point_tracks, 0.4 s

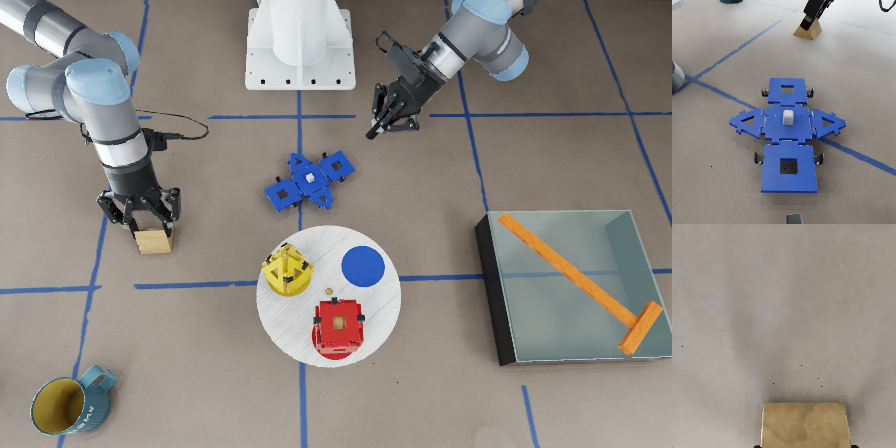R -356 16 839, -1 76 65, 100 -4 7, 58. L 75 -186 893, -63 63 46, -54 -78 32, 0. Camera 819, 5 -41 -91
0: (134.3, 181.5, 0.761)
1: (131.5, 233.3, 0.836)
2: (173.0, 231.4, 0.842)
10: (413.6, 88.8, 0.838)
11: (369.6, 130.3, 0.897)
12: (375.2, 137.3, 0.890)

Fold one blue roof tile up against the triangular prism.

0: (134.8, 161.4, 0.708)
1: (147.1, 216.8, 0.789)
2: (168.6, 212.3, 0.796)
